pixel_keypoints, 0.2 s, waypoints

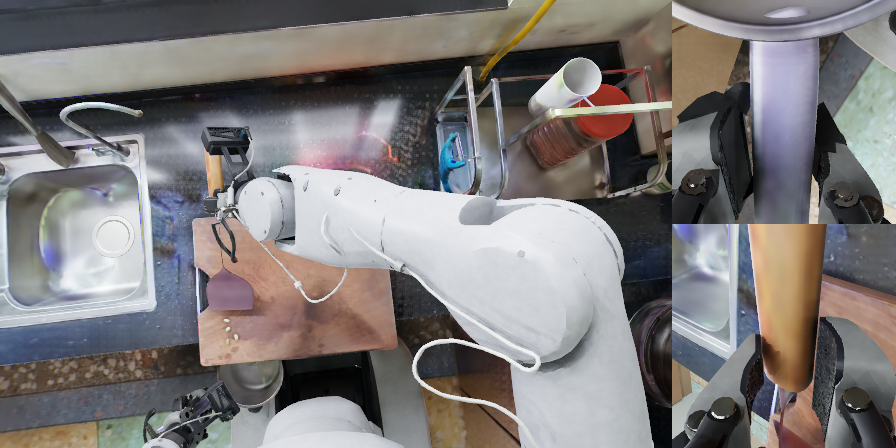R -210 -41 733, -61 -9 79, 79 -14 60, 25. L -284 382 877, 8 -15 99, 50 86 9, 24. Camera 889, 2 -10 -99

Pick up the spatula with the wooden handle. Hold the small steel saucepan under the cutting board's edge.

R413476525379471533390469512 L336822500365772499360761502
